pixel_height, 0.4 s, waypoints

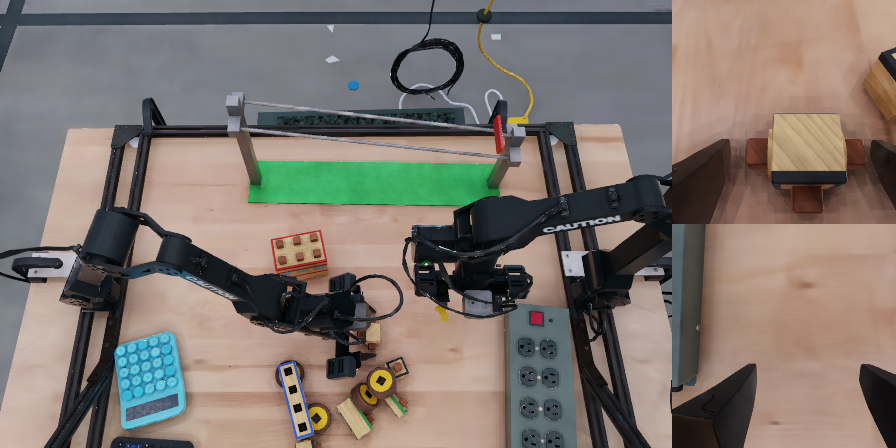R 206 933 266, 0 97 -25, -100 0 3, 56. L 47 1005 231, 71 71 -2, -2 0 -100, 76. Camera 1023, -1 91 41, 100 1 0

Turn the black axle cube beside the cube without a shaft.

R462303089500500500501 L371333016500500500441
